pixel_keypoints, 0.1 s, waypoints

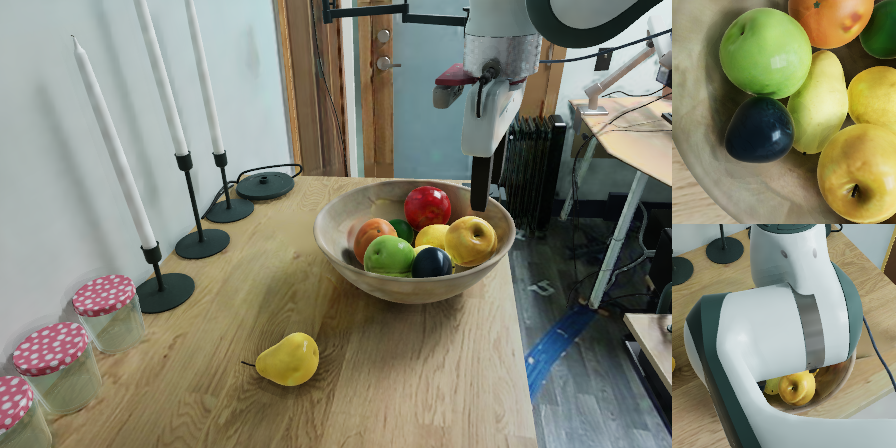R 213 -50 667, 7 86 50, 46 -48 75, 79. Camera 510, -7 -86 -51

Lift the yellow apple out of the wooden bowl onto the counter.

R666316506650465503665420508
